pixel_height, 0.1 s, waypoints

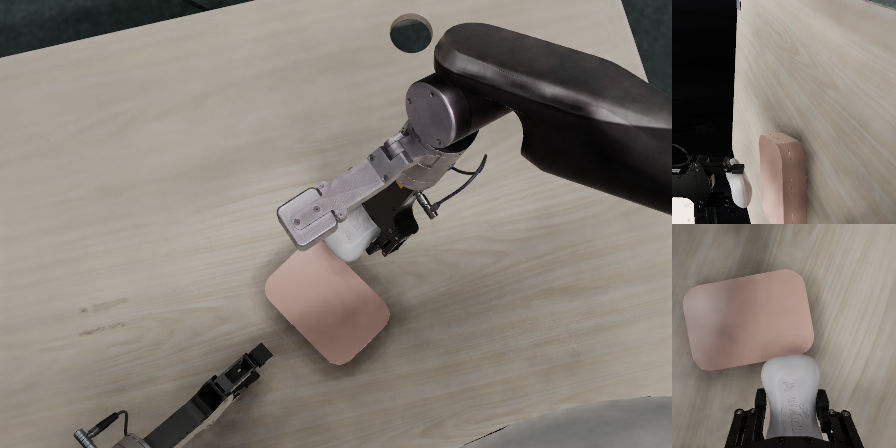R 30 1023 234, -31 93 -20, -55 0 84, 44. L -88 1037 83, 67 38 63, -28 92 -26, 54. Camera 1092, 0 98 22, 100 0 0

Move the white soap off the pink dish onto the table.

R370204071500500500481 L250369055500499499501
